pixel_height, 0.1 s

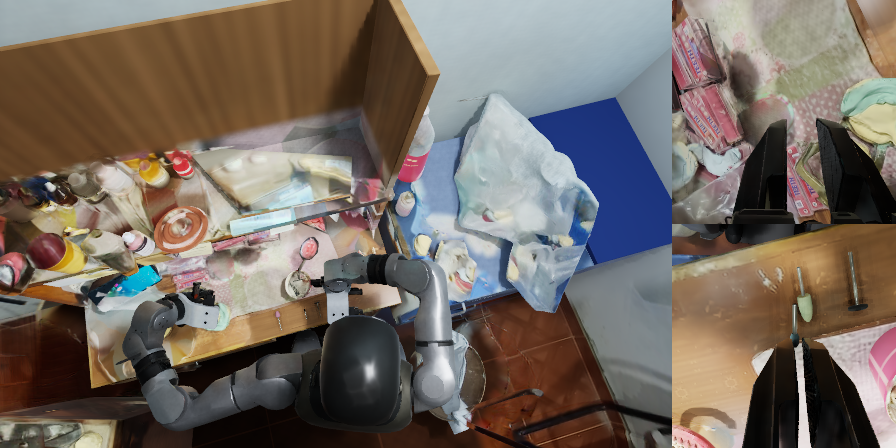R 12 1024 138, -2 99 -14, -100 -3 -4, 3. L -278 961 122, 39 85 35, -17 43 -89, 15. Camera 1081, 1 95 30, 100 -1 0

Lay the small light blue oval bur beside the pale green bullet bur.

R343296043493484497497 L212298120500500500501
